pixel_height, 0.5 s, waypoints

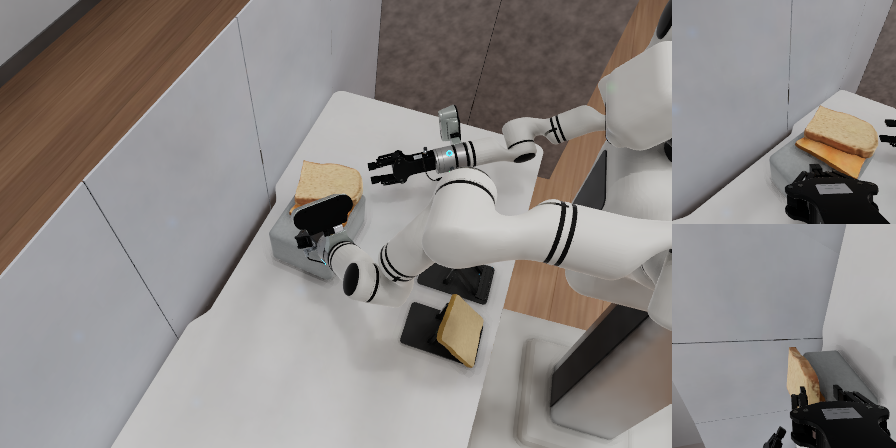R 85 894 782, -97 19 -12, 19 98 3, 43. L -54 862 608, -32 62 72, 91 0 40, 2. Camera 1021, 0 81 58, 100 0 0

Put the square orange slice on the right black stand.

R354175128500500500498 L311228159500500500499
